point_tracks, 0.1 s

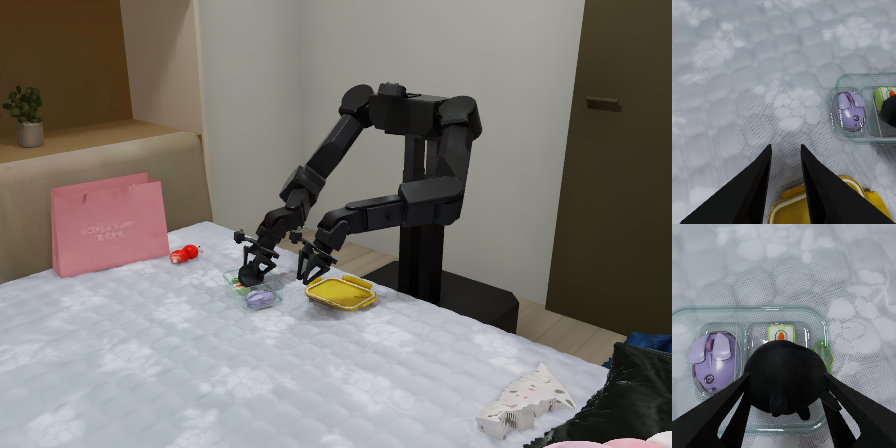R -252 146 1833, -45 89 6, -49 -31 81, 68. L -87 145 1645, -52 86 0, -48 -29 82, 33. Camera 818, 0 -94 -34
0: (269.3, 237.1, 1.826)
1: (257.0, 278.6, 1.797)
2: (245.7, 267.6, 1.869)
10: (326.8, 239.9, 1.644)
11: (299.3, 274.8, 1.666)
12: (308.0, 282.1, 1.623)

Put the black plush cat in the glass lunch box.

0: (271.8, 239.5, 1.826)
1: (260.3, 280.9, 1.801)
2: (249.3, 270.6, 1.868)
10: (326.9, 240.4, 1.644)
11: (299.6, 275.5, 1.665)
12: (308.3, 282.7, 1.622)
